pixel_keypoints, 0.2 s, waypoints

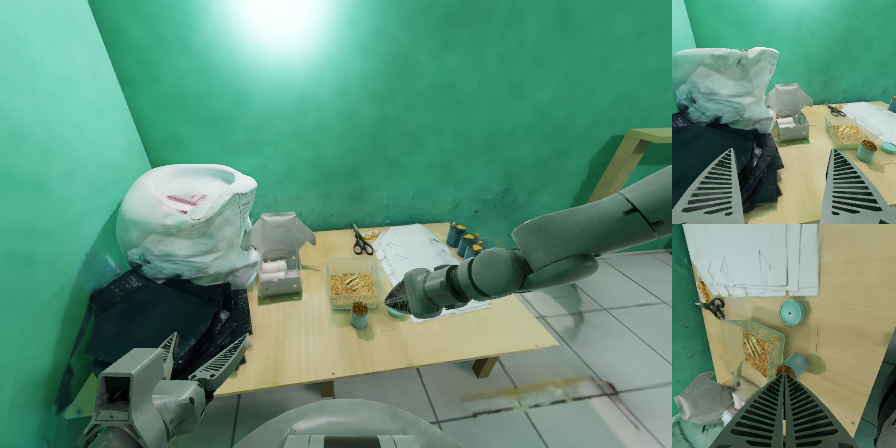R 138 198 692, -38 38 84, 15 92 -35, 0. L -230 212 494, 1 -19 98, 100 1 -1, 119. Base. Camera 678, 0 -84 -54

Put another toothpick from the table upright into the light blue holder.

R580598514549606508549618506 L335752500412674500339672500 B500500500
